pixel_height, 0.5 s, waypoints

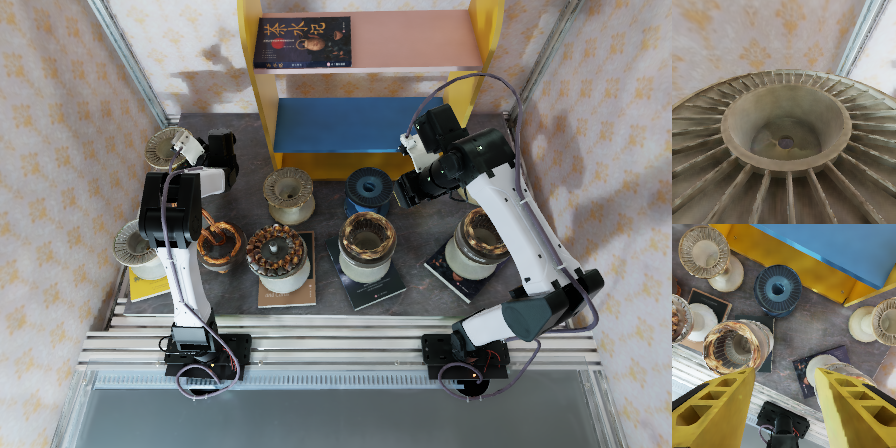R 163 667 448, -16 92 35, 90 0 43, 56. L -445 834 674, -86 26 43, 42 -8 90, 73. Camera 949, -1 87 48, 100 1 0

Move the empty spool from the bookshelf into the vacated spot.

R418190282499499500499 L182174059487494502459
